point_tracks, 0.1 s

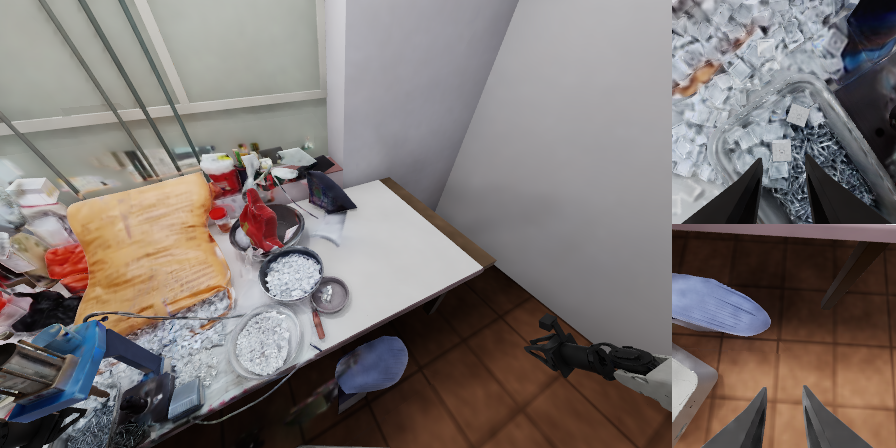R 602 377 652, -25 30 92, 88 -34 35, 29. L -703 510 571, 7 42 91, 99 7 -10, 36. Base. Camera 833, -1 -74 -67
0: (583.9, 358.0, 0.541)
1: (527.5, 351.3, 0.643)
2: (536.4, 342.6, 0.661)
10: (9.5, 434.9, 0.463)
11: (83.5, 415.2, 0.569)
12: (65.6, 411.9, 0.574)
base: (0.000, 0.000, 0.000)

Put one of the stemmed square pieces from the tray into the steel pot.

0: (584.0, 358.0, 0.541)
1: (527.5, 351.3, 0.643)
2: (536.6, 342.5, 0.661)
10: (14.3, 432.1, 0.468)
11: (86.7, 413.7, 0.574)
12: (68.4, 410.3, 0.580)
